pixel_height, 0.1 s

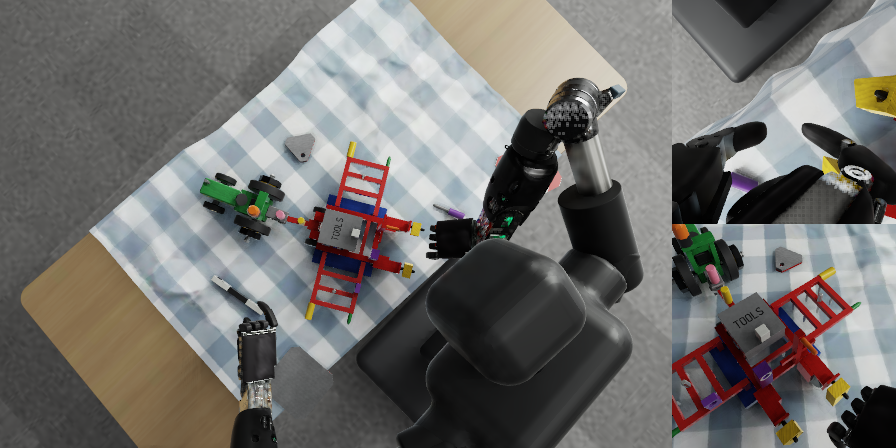R 234 1021 38, 1 99 -16, -100 0 -9, 26, tips 17 26 145, -1 77 139, -2 40 81, -17 39 79, -33 39 78. L -165 989 -79, -21 69 69, 54 -51 67, 45, tips 7 18 147, 22 86 138, 14 40 79, 28 40 75, 44 41 72. Camera 1104, 0 99 10, 100 0 0

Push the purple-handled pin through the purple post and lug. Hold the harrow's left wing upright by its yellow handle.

R451256080506486504509t500500500i500500500m500500500 L260313110498512509503t500501500i500499500
